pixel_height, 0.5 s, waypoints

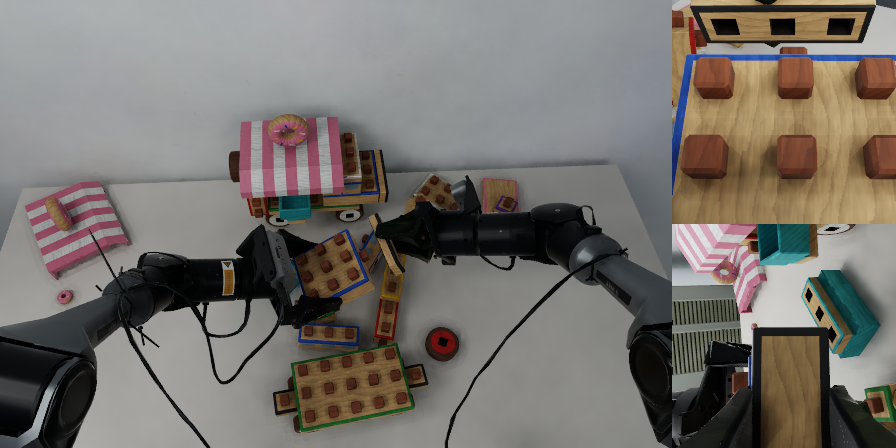R 79 632 383, -88 41 23, 42 91 -3, 31. L -19 662 334, 90 37 22, 29 -14 -95, 95. Camera 800, 0 84 54, 100 0 0

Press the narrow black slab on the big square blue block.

R382241168500498503469 L323275138500500500459
